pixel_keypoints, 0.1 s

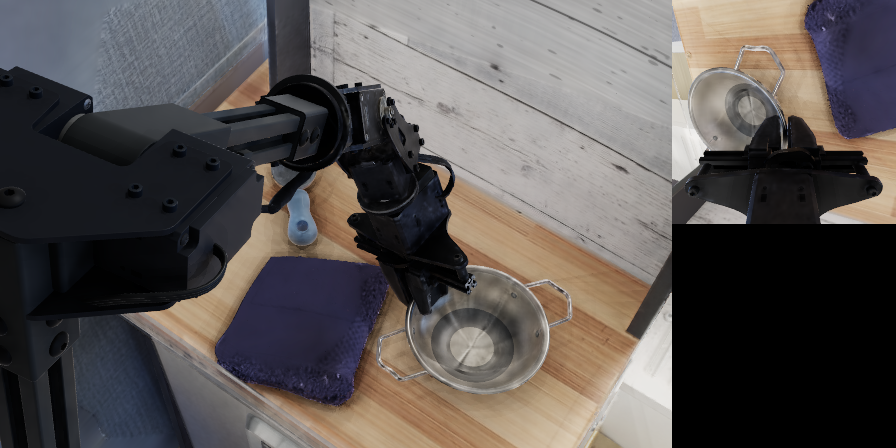R 61 46 651, 32 69 65, -70 -29 65, 5. Camera 621, 0 -55 -84

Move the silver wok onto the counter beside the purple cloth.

R550416510609610510587596505
